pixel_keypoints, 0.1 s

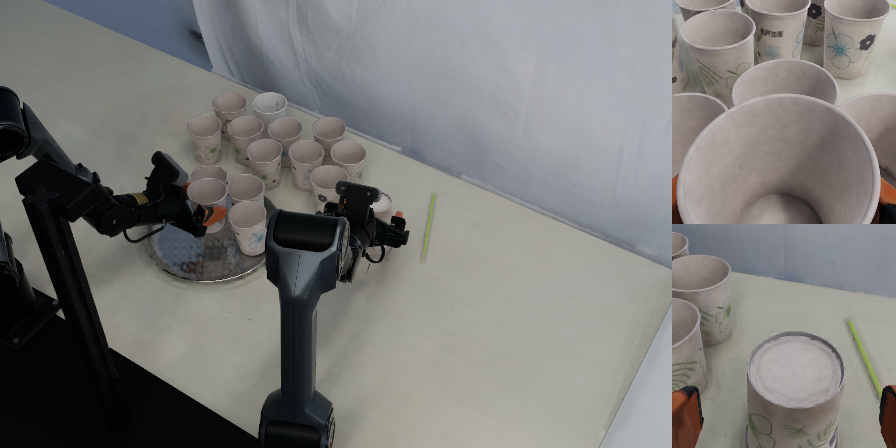R 63 -19 1541, 28 -35 89, 95 22 -22, 91. L -234 -40 1580, 69 -11 72, 63 57 -53, 66. Camera 1215, 0 -69 -72

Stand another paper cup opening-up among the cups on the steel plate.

R522510516511463514567482515 L319496516387500514363464513
